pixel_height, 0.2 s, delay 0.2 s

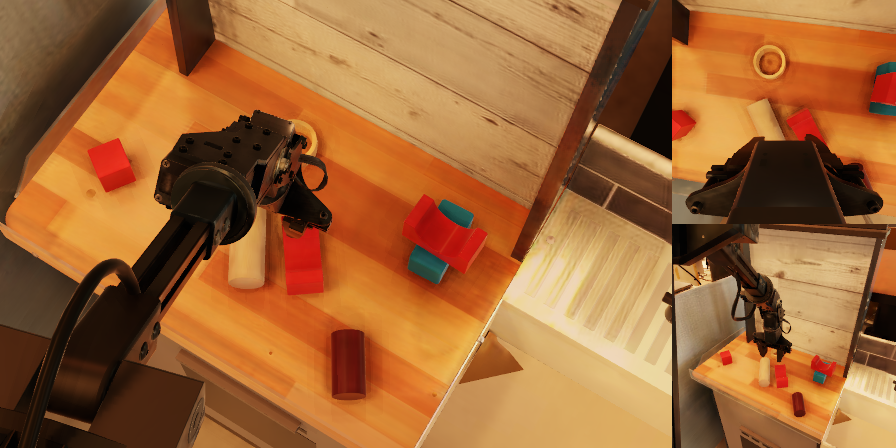R -51 761 320, 1 98 19, 92 7 -40, 38. Camera 844, 0 93 37, 100 0 0

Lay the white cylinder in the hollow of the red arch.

R244246061483460498499
